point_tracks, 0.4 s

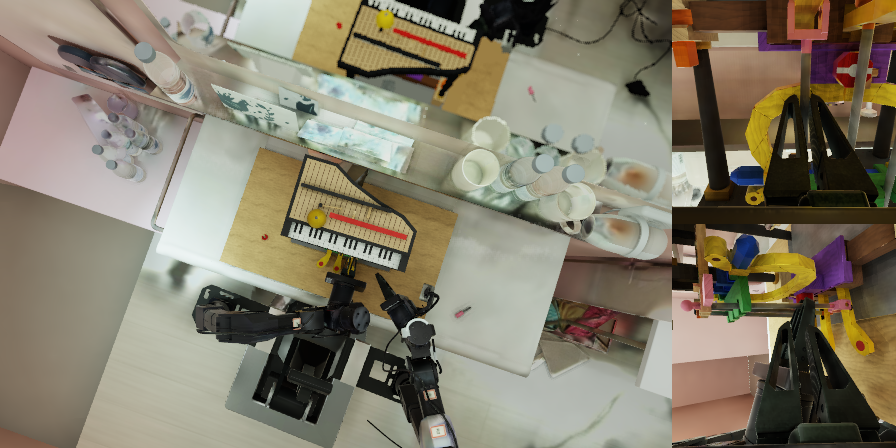R 115 141 1069, -46 -80 40, 39 22 89, 8. L 44 90 1127, 26 -88 40, -96 -28 2, 5. Camera 1296, 0 -6 -100
0: (405.3, 320.6, 1.022)
1: (379.2, 278.5, 1.057)
2: (382.4, 279.6, 1.082)
10: (340.8, 299.6, 1.079)
11: (347.9, 256.1, 1.127)
12: (356.7, 258.7, 1.127)

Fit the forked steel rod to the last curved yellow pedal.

10: (340.8, 299.3, 1.088)
11: (348.7, 256.4, 1.135)
12: (355.7, 258.4, 1.135)
